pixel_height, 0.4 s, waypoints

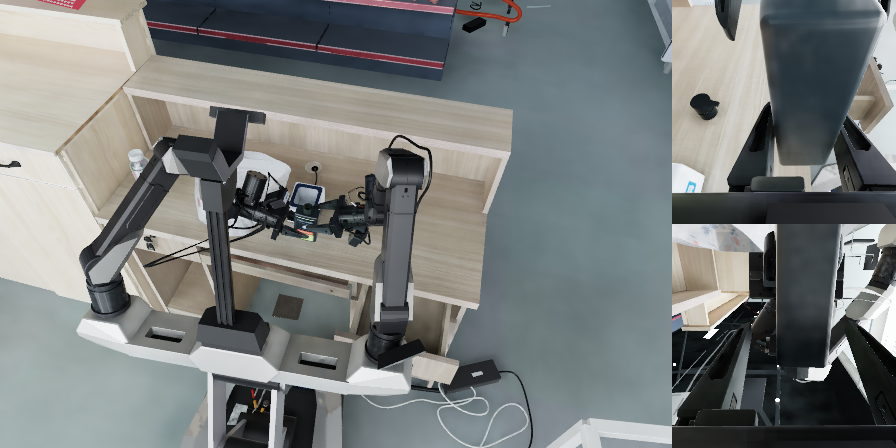R -55 919 796, -92 32 23, -24 1 -97, 69. L -85 973 801, 93 28 -23, -23 -1 -97, 36. Camera 1112, 0 77 64, 100 0 0

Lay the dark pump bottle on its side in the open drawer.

R308219183499499499501 L305229138500500500464
